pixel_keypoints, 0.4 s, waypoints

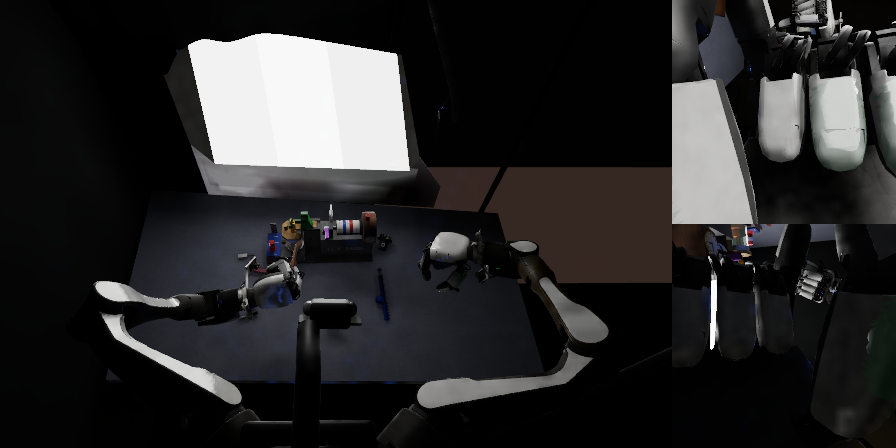R 255 152 1071, -50 82 28, 72 58 -39, 22, tips 29 98 70, 32 50 73, 19 75 5, 35 73 -7, 50 72 -24. L -123 125 1102, 46 4 89, 88 -15 -45, 10, tips 39 -95 64, 37 -58 67, 19 -76 8, 34 -73 -5, 46 -74 -24. Camera 1137, 2 -57 -82

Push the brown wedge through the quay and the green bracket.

R623532500589578502604595499t500500500i500500500 L463571541475567553468569543t500500500m500500500
